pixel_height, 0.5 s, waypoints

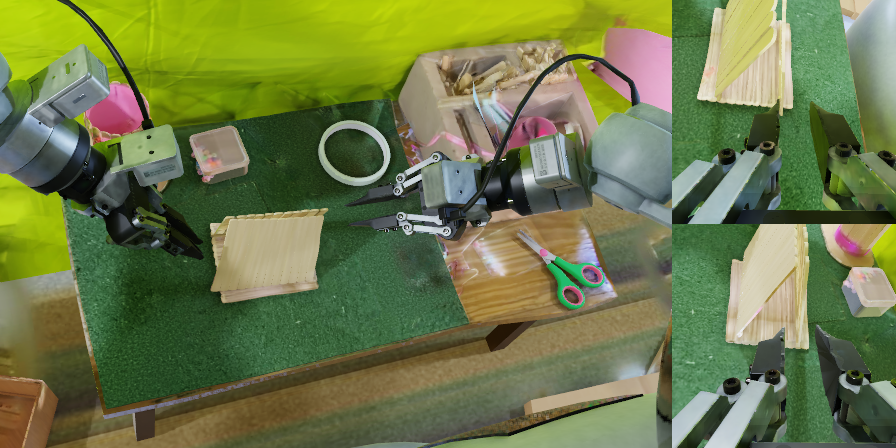R 174 772 425, -81 59 3, -18 -29 94, 19. L 6 771 369, 67 74 -6, 20 -26 -94, 18. Camera 867, 17 87 46, 98 -19 0

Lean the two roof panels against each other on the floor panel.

R374211117501500499500 L183235122502500501501
